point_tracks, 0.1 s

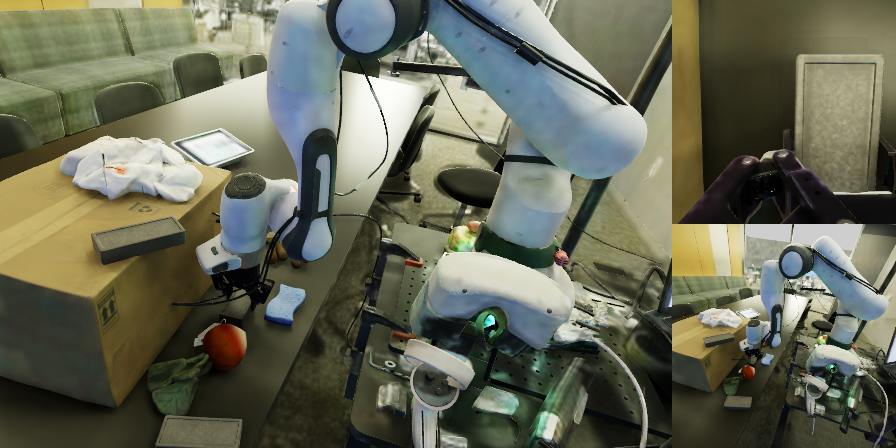R -217 181 914, -17 74 65, 96 27 -6, 54. Camera 678, 15 -84 -52
0: (242.9, 267.6, 0.836)
1: (226.9, 297.8, 0.916)
2: (257.2, 306.9, 0.912)

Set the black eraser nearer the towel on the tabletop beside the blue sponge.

0: (241.8, 268.9, 0.839)
1: (234.0, 300.9, 0.919)
2: (247.8, 305.0, 0.917)
